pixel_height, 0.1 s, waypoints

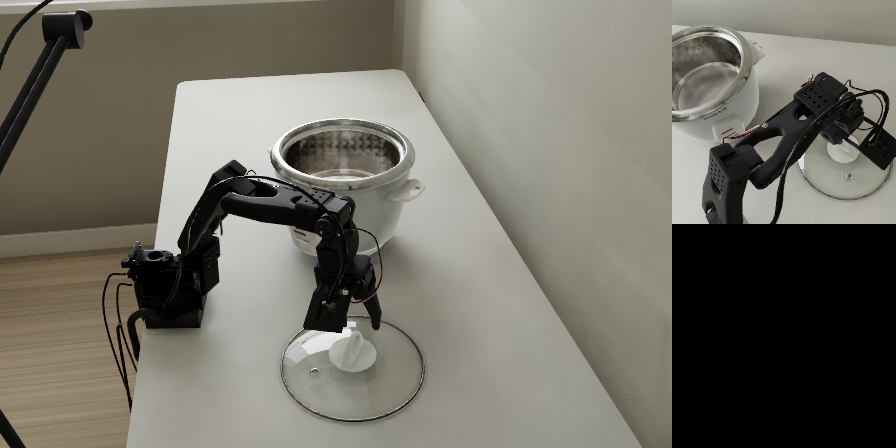R 24 582 640, 11 99 -10, -95 13 27, 35. Camera 661, 0 56 83, 100 0 0

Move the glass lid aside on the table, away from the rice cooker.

R357321081500500500499
